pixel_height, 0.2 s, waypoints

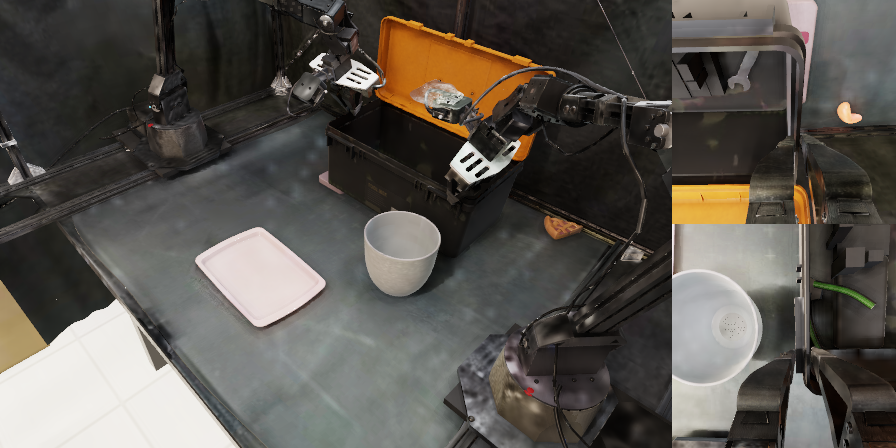R 201 462 643, -30 91 30, 70 -1 71, 11. L 36 445 920, 16 95 28, -73 -8 68, 5. Camera 610, 0 63 77, 100 0 0

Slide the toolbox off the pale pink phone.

R461197148499500500489 L357112167500500499495
